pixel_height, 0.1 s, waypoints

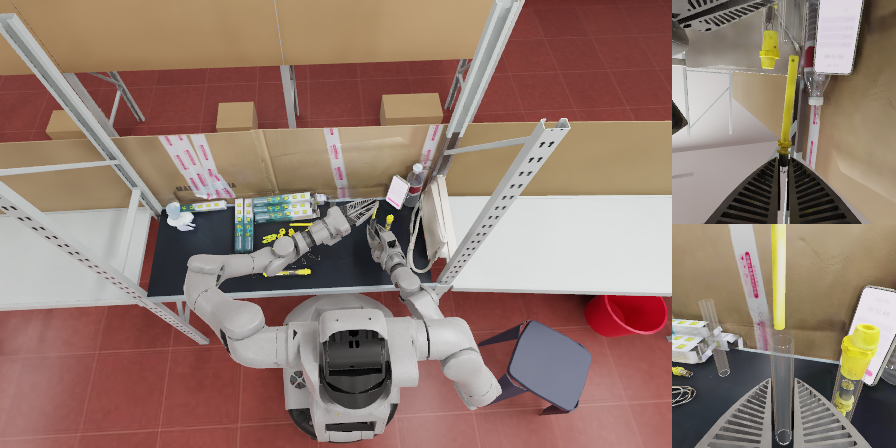R 141 1365 700, -28 42 86, 95 0 30, 20. L 131 1180 698, 87 -13 47, -46 6 88, 8. Camera 1453, 0 89 46, 100 0 0

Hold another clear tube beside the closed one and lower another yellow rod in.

R373228088500501500495 L373206254497500497495
